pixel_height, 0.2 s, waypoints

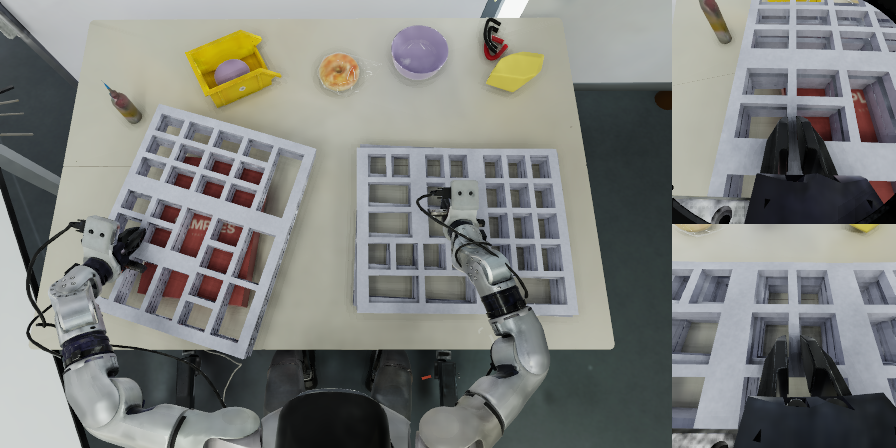R 227 821 275, 0 63 78, 100 0 0, 14. L -387 780 194, 24 62 75, 95 -1 -30, 8. Camera 880, -1 97 26, 100 1 0

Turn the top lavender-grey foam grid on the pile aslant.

R449198060500500500486 L140233097499500500527
